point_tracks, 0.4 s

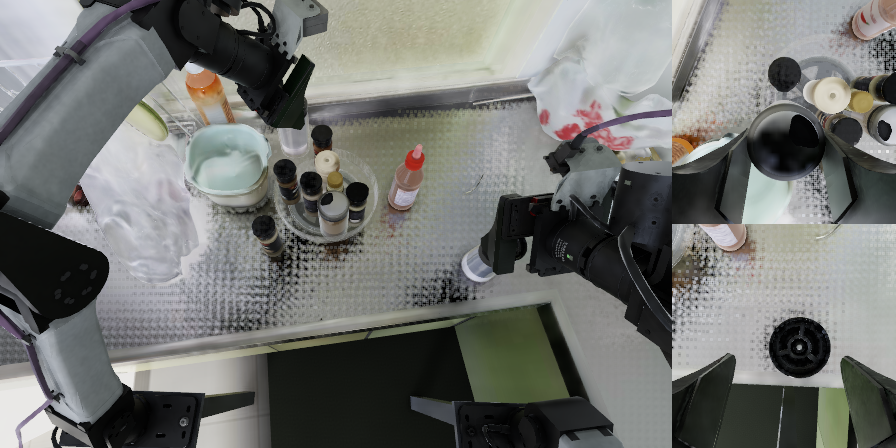R 259 18 482, -13 -36 93, 99 -13 9, 86. L -73 -183 539, 57 1 82, 56 73 -40, 54. Camera 618, 0 -42 -91
0: (585.0, 279.0, 0.371)
1: (481.7, 241.4, 0.478)
2: (551.6, 231.5, 0.487)
10: (227.1, 82.9, 0.441)
11: (302.1, 123.6, 0.524)
12: (278.9, 96.1, 0.554)

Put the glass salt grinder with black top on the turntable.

0: (582.4, 278.6, 0.377)
1: (483.3, 241.4, 0.487)
2: (554.5, 234.0, 0.492)
10: (217.6, 71.0, 0.416)
11: (296.5, 107.2, 0.503)
12: (276.8, 83.4, 0.524)
